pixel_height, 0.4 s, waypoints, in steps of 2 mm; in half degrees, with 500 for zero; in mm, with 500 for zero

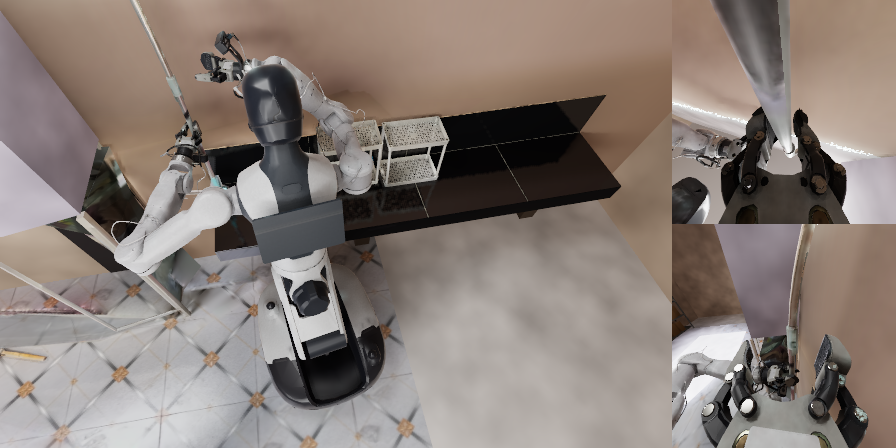R -456 712 1063, -99 -13 -4, -4 4 100, 91. L -573 967 1088, 13 -27 95, -99 -9 11, 21. Camera 1480, -1 84 54, 100 1 0

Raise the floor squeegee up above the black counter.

R197068385500500500484 L193124257500500500479
